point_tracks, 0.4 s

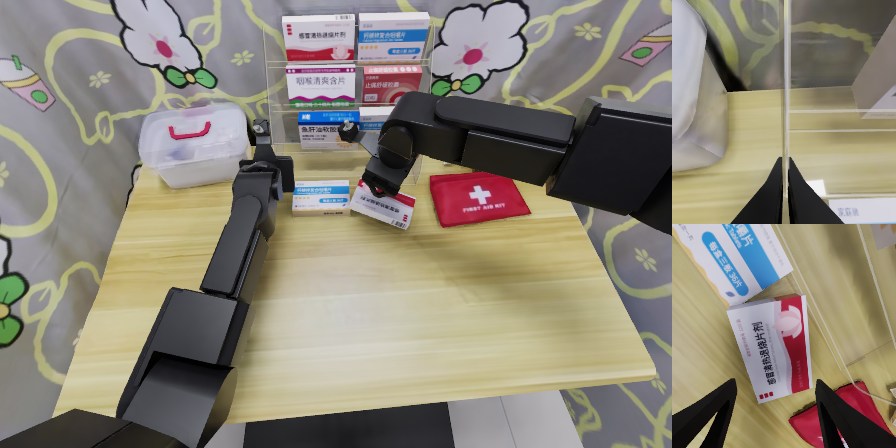R 95 -84 584, -5 36 93, 49 -80 34, 60. L -134 -129 660, -1 -42 91, 100 -2 0, 3. Base. Camera 564, -1 -51 -86
0: (400.1, 143.4, 0.472)
1: (375.6, 196.9, 0.570)
2: (393.5, 165.9, 0.598)
10: (264.0, 181.3, 0.551)
11: (280.5, 165.6, 0.660)
12: (270.2, 165.8, 0.660)
base: (0.000, 0.000, 0.000)

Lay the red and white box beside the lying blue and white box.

0: (395.4, 143.9, 0.496)
1: (372.9, 206.9, 0.577)
2: (391.1, 167.3, 0.626)
10: (264.0, 181.4, 0.551)
11: (279.9, 165.7, 0.660)
12: (270.9, 165.8, 0.660)
